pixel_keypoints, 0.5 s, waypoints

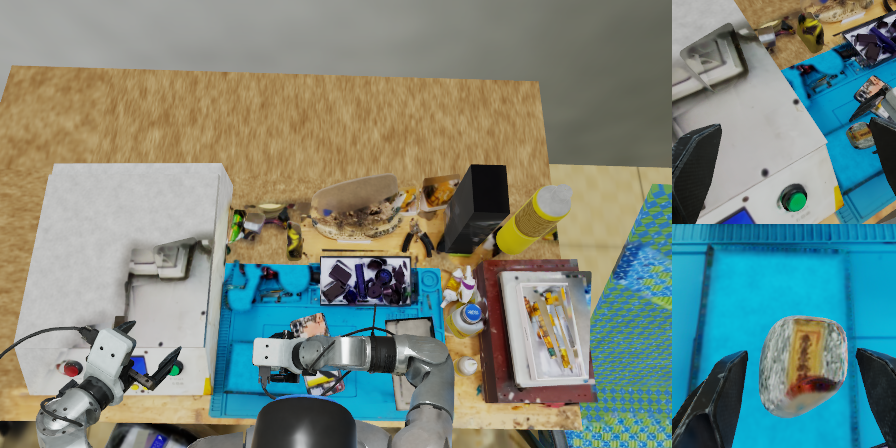R -132 266 982, -67 25 70, 3 -93 36, 60. L -289 182 789, 40 -47 79, 87 45 -18, 82. Camera 1034, 0 -34 -94

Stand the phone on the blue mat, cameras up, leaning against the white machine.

R476690451435731453438661457 L302722585384700564348630566
